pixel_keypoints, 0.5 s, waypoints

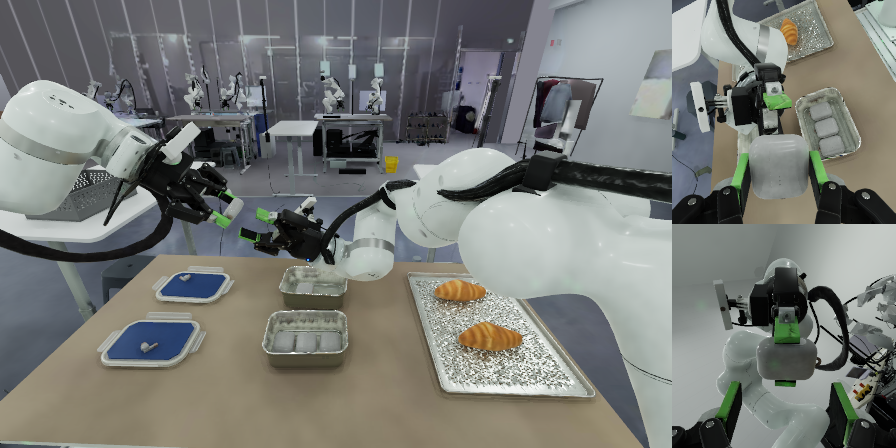R -179 -1 609, -79 -35 -50, -61 49 63, 76. L -213 -24 594, 78 51 36, -15 71 -69, 48. Camera 575, 1 -90 -44

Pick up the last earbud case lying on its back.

R447518470403472469387505466 L337432500392490524398475478
